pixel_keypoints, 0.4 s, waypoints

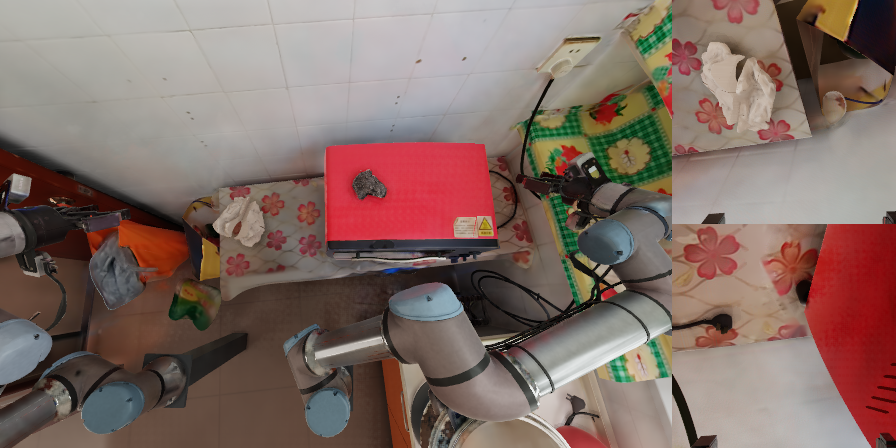R 545 -136 721, -30 -44 84, -95 11 -28, 88. L -525 -31 603, 22 -26 94, -97 -12 19, 87. Camera 976, 1 -26 -97

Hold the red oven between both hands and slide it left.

R738450500 L316437644355421613380435574
